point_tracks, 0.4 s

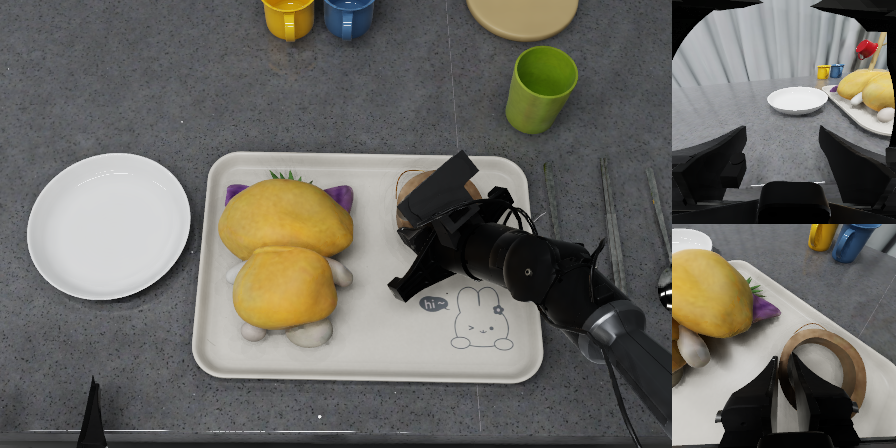R 88 7 896, -46 -16 87, 73 -63 27, 16. L -295 172 796, -1 -81 58, 99 7 12, 100. Camera 849, 1 -42 -91
0: (481.2, 250.9, 0.791)
1: (403.3, 240.3, 0.891)
2: (425.8, 220.2, 0.901)
10: (12.3, 520.2, 0.726)
11: (101.2, 399.1, 0.803)
12: (-23.3, 393.4, 0.789)

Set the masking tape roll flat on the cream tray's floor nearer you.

0: (480.0, 253.4, 0.799)
1: (407.8, 239.6, 0.901)
2: (420.3, 228.7, 0.906)
